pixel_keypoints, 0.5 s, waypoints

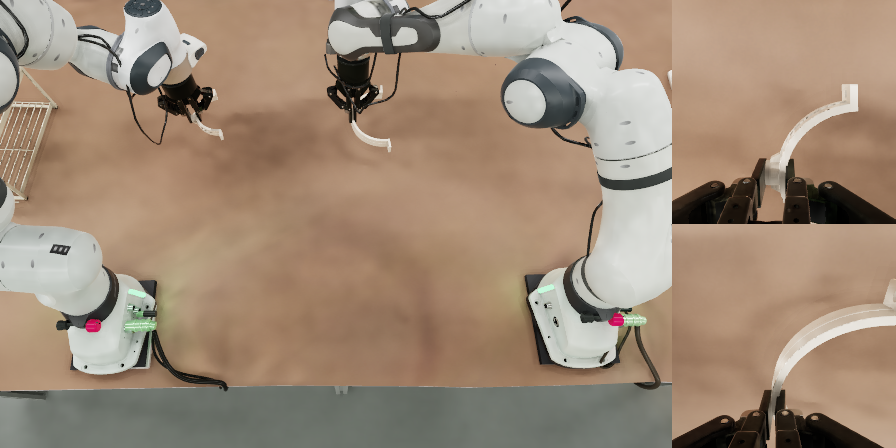R 43 -275 1224, 2 69 73, 100 -8 5, 8. L -364 -276 1229, 2 39 92, 98 -20 7, 19. Camera 1103, -1 -39 -92

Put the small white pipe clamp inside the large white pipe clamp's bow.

R502277535500338533507338532 L345295500363339500356341501
